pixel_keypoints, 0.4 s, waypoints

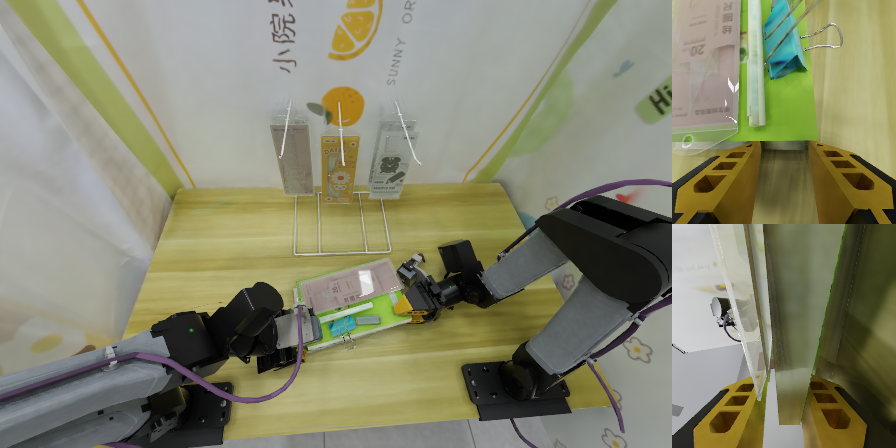R 133 187 568, -94 31 -16, 8 64 76, 27. L -75 236 548, 57 34 75, 23 81 -54, 43. Camera 620, 3 -56 -83

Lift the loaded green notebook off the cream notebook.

R611602500563628515562633480 L418670502465694506461651500
